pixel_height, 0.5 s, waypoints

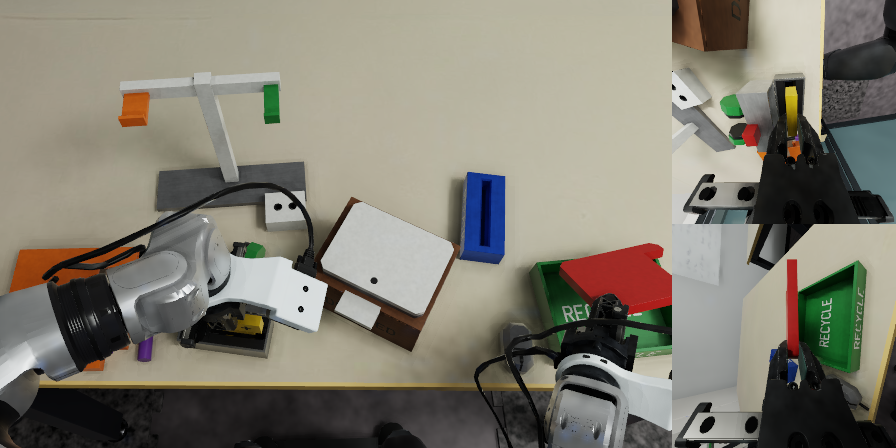R 285 571 198, 49 42 76, 12 83 -54, 12. L -117 605 198, 3 100 -2, -13 -1 -99, 12. Camera 677, 0 89 46, 100 0 0

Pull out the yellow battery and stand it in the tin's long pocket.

R609307105500500500488 L230323055500500501488
